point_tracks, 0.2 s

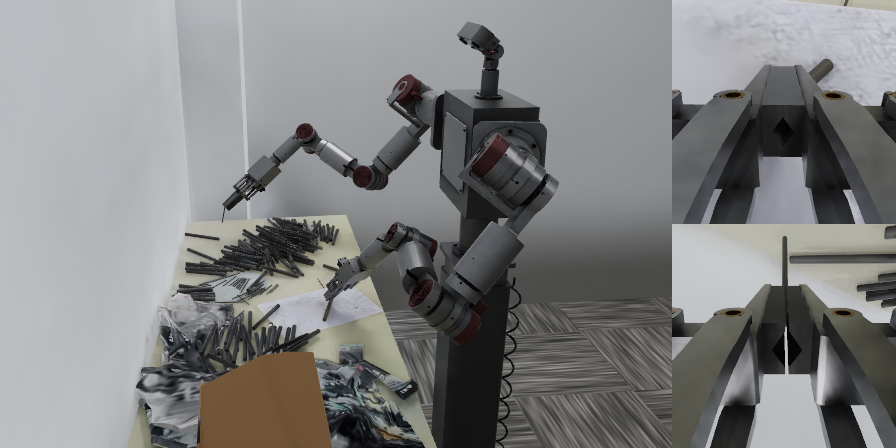R -351 -63 2278, -71 69 -11, 54 44 -71, 1. L -15 189 1867, -43 47 77, 80 -20 57, 0. Camera 856, 0 -94 -34
0: (255.4, 179.6, 2.291)
1: (227.4, 203.3, 2.285)
2: (230.2, 206.1, 2.270)
10: (350.5, 276.1, 1.774)
11: (333.5, 293.6, 1.872)
12: (327.6, 295.6, 1.861)

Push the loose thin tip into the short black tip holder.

0: (255.4, 179.6, 2.291)
1: (227.5, 203.4, 2.285)
2: (230.1, 206.0, 2.271)
10: (350.6, 276.7, 1.775)
11: (333.6, 294.1, 1.873)
12: (327.6, 296.1, 1.862)
